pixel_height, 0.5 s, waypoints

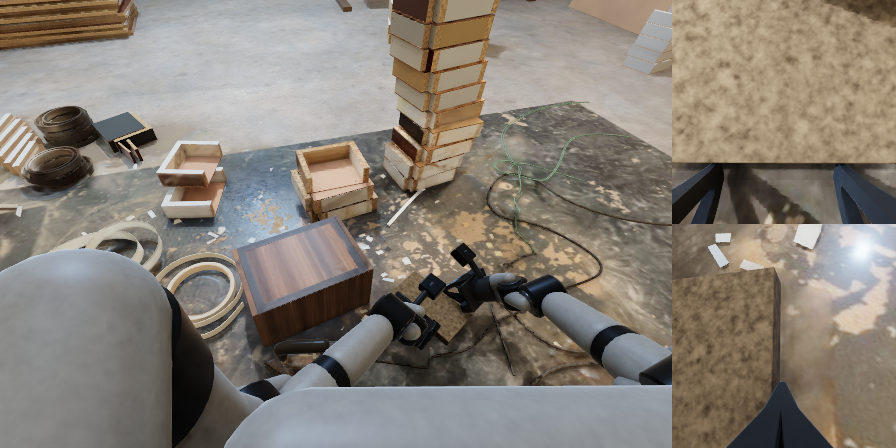R 270 717 452, -56 72 40, 72 20 66, 0. L 182 724 375, 40 84 37, 67 0 -74, 68. Base. Camera 740, 0 72 69, 100 1 0

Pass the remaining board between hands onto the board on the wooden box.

R441298016495496504500 L421313032504501496501 B500500500
